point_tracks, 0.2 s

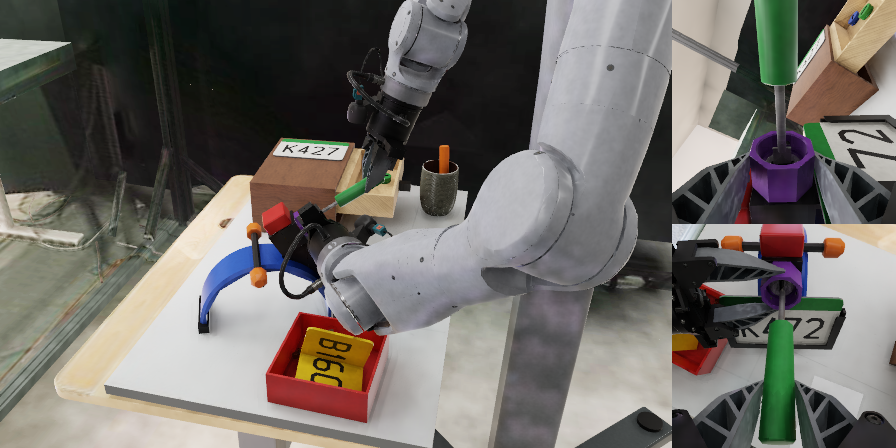R 51 -65 1016, -34 84 42, -16 -49 85, 20. L -45 -1 1024, -34 -38 86, 48 72 51, 42. Camera 680, 0 -87 -49
0: (395.0, 116.1, 0.966)
1: (369.7, 189.2, 0.999)
2: (364.7, 178.5, 1.033)
10: (333.5, 253.8, 0.921)
11: (318.0, 236.5, 1.039)
12: (299.1, 209.3, 1.008)

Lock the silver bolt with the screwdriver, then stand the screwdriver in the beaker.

0: (394.2, 116.7, 0.966)
1: (367.8, 187.1, 1.008)
2: (365.2, 181.7, 1.025)
10: (333.5, 254.1, 0.921)
11: (311.8, 227.6, 1.029)
12: (305.7, 218.8, 1.019)
